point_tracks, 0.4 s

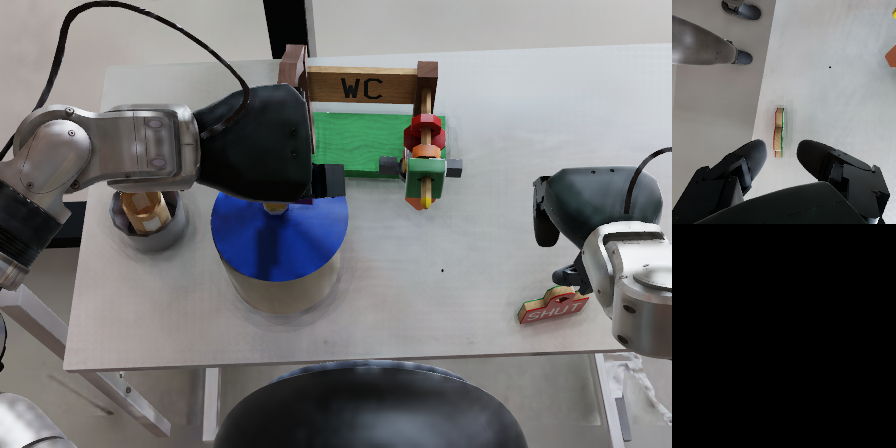R 201 28 687, -6 50 86, -23 -85 48, 24, tips -14 69 131, -14 102 128, -50 44 61. L -54 -36 642, -6 29 96, 99 11 3, 37, tips 29 63 122, 32 108 128, 53 42 46. Camera 766, -3 -46 -89
0: (607.8, 181.8, 0.583)
1: (567.4, 276.4, 0.676)
2: (549.4, 233.9, 0.697)
3: (-0.014, 0.069, 0.131)
4: (-0.014, 0.102, 0.128)
5: (-0.050, 0.044, 0.061)
10: (267.7, 122.9, 0.528)
11: (305.2, 185.5, 0.643)
12: (238.2, 177.8, 0.642)
13: (0.029, 0.063, 0.122)
14: (0.032, 0.108, 0.128)
15: (0.053, 0.042, 0.046)

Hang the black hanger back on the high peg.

0: (601.4, 218.8, 0.616)
1: (596.2, 297.6, 0.711)
2: (578.8, 249.4, 0.734)
10: (267.9, 122.6, 0.527)
11: (283.7, 182.7, 0.642)
12: (260.2, 180.0, 0.642)
13: (0.028, 0.063, 0.122)
